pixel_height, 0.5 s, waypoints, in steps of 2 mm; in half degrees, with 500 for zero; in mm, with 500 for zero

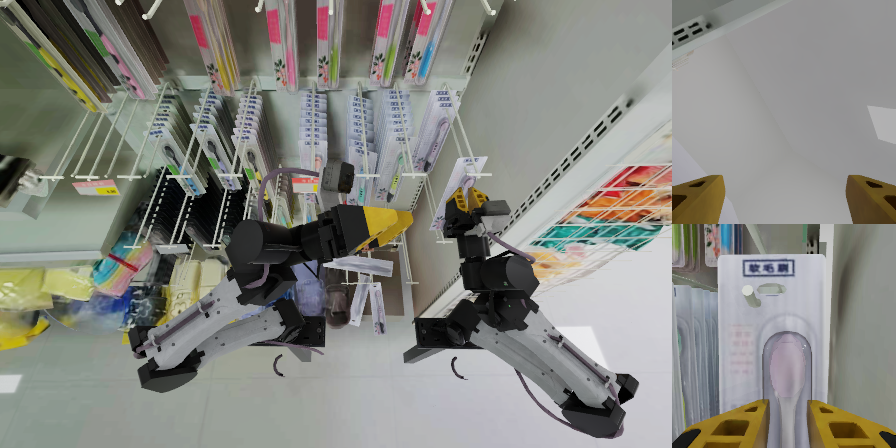R 263 515 364, -6 -30 95, 100 -1 6, 18. L 76 339 201, 85 -53 -1, -48 -76 -43, 61. Camera 1382, 0 87 49, 100 0 0

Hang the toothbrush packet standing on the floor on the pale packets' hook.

R457184430509496503486 L396218522500500500499
